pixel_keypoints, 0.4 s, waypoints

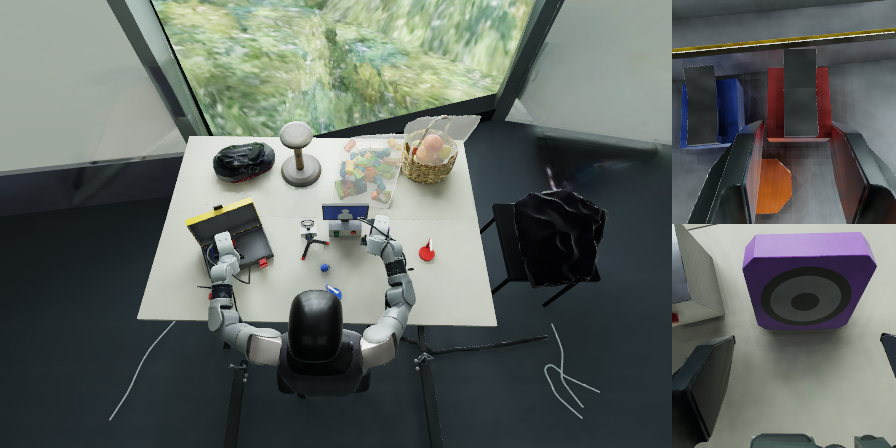R 148 57 1261, 13 -8 99, 98 19 -11, 82. L -375 89 1271, -23 -25 94, 95 -26 16, 33. Camera 1193, 0 -47 -88

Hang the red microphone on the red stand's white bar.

R541531500526519500557528499 L392549480397530479392532484
